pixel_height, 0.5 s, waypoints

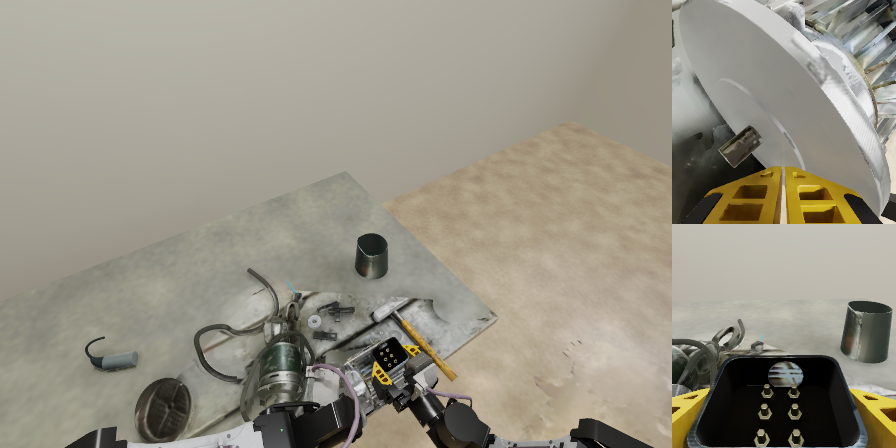R 130 709 282, -52 2 85, 85 1 52, 67. L 34 772 207, 43 74 52, 89 -43 -13, 0. Camera 874, 1 72 69, 100 -2 0

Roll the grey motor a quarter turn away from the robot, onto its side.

R391365172502493502459 L351402120503497495500
